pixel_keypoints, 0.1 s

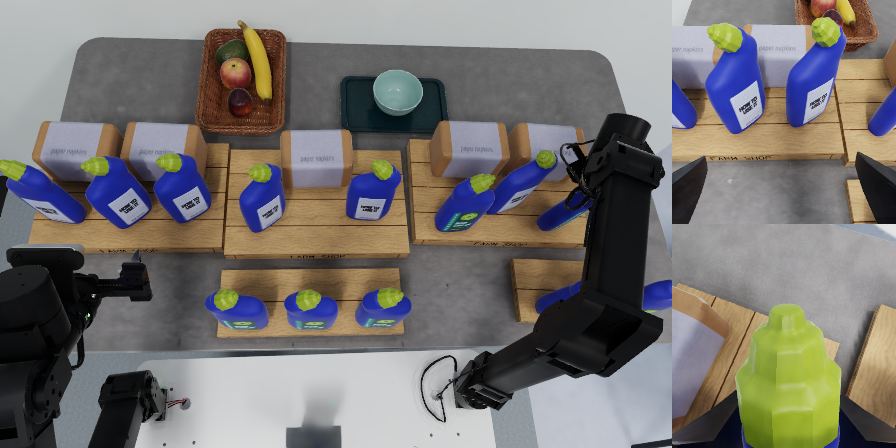R 487 -58 842, 46 10 88, 36 89 -28, 38. L -335 50 649, -6 -50 87, 100 0 7, 87. Camera 932, 6 -37 -93

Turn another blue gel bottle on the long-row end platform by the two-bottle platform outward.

R757424508766453483769468494 L233634499309551500231551499
